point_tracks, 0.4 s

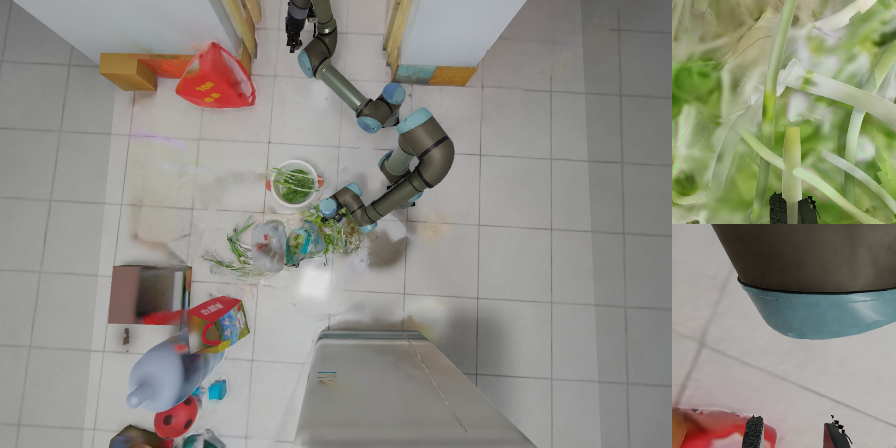R -206 -808 1172, -32 19 93, 37 93 -6, 32. L -31 -52 1382, 1 7 100, -62 78 -5, 7. Camera 1446, 0 -7 -100
0: (295.4, 23.0, 1.061)
1: (288.8, 41.9, 1.174)
2: (292.9, 52.1, 1.171)
10: (329.5, 211.6, 1.262)
11: (328.6, 216.3, 1.381)
12: (331.8, 212.3, 1.382)

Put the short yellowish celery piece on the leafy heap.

0: (295.4, 23.0, 1.061)
1: (288.8, 41.9, 1.174)
2: (292.8, 52.0, 1.171)
10: (329.7, 211.5, 1.249)
11: (325.2, 220.6, 1.367)
12: (335.3, 207.9, 1.371)
